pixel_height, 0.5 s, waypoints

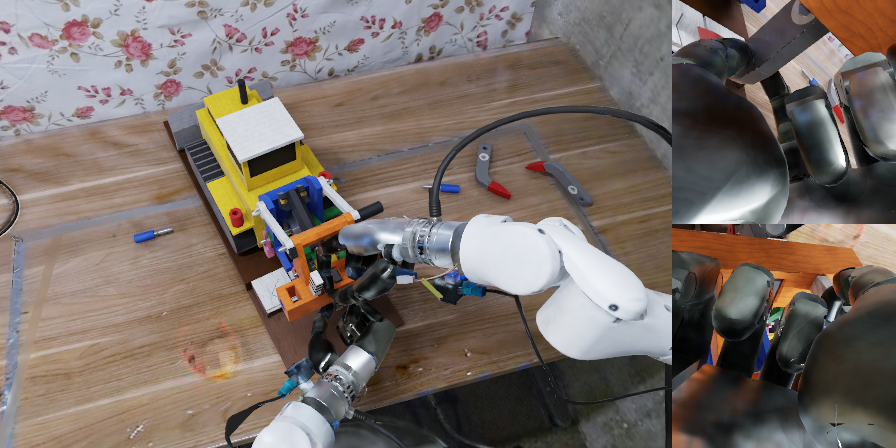R -12 667 345, -74 59 -32, 27 -18 -95, 0, tips 56 -150 234, 55 -157 234, 48 -134 149, 70 -130 139, 78 -143 115. L 1 788 390, -30 23 92, 94 -5 33, 10, tips -21 146 234, -23 164 234, -7 147 143, 14 148 139, 24 161 123. Camera 893, 0 83 56, 100 0 0

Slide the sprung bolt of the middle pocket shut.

R326292226500500500501t500501501r500500500 L336300113500499500490t500500500i500500500m500500500
